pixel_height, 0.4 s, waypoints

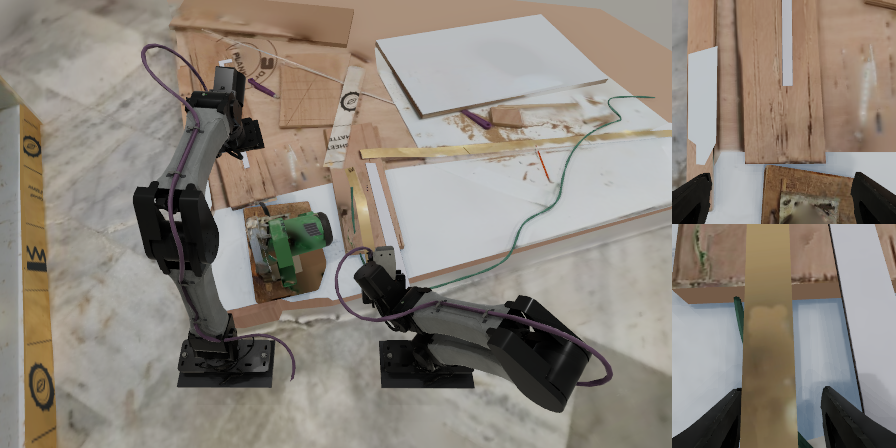R 122 876 346, -6 74 67, 100 0 10, 44. L -231 690 608, -14 89 43, 95 0 30, 77. Camera 903, 2 87 49, 100 -2 0

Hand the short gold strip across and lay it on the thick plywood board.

R381256116504498504501 L236147213500500500499
